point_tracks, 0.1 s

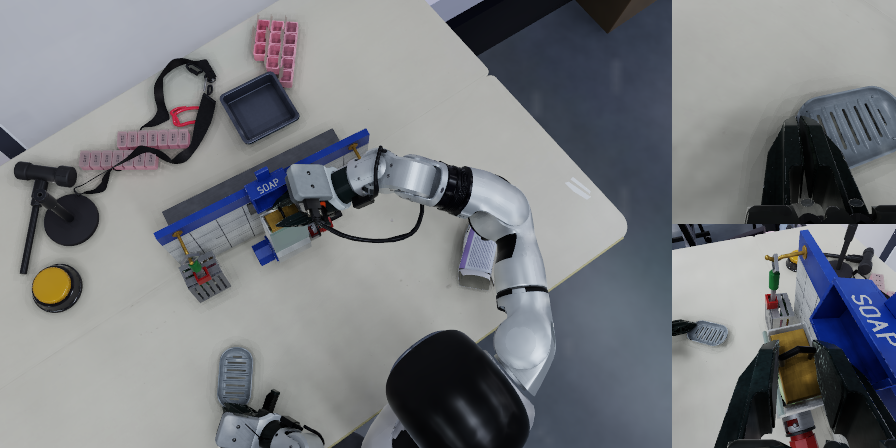R -81 -14 965, -84 36 41, -26 -92 28, 24. L -177 303 1083, -73 -23 64, 33 -94 4, 2. Camera 1139, 0 -29 -96
0: (350.4, 182.9, 0.915)
1: (284.5, 228.2, 0.958)
2: (277.6, 200.8, 0.971)
10: (277.9, 440.0, 1.005)
11: (230.8, 401.6, 1.083)
12: (226.3, 414.6, 1.082)

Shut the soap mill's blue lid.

0: (350.4, 184.0, 0.918)
1: (286.5, 234.1, 0.960)
2: (277.1, 197.5, 0.976)
10: (277.3, 439.8, 0.990)
11: (229.7, 401.4, 1.068)
12: (225.5, 413.2, 1.067)
